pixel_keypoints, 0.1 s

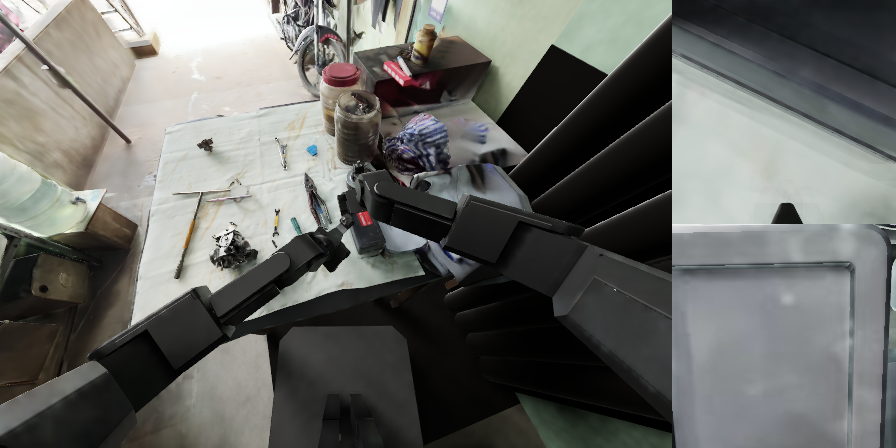R 77 -44 640, -5 26 96, 97 -21 11, 98. L 14 64 601, 47 2 89, 66 66 -36, 0. Base. Camera 578, -1 -50 -87

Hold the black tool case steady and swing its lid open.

R533455500505484499545473500 L482539500507537500503530500 B500500500
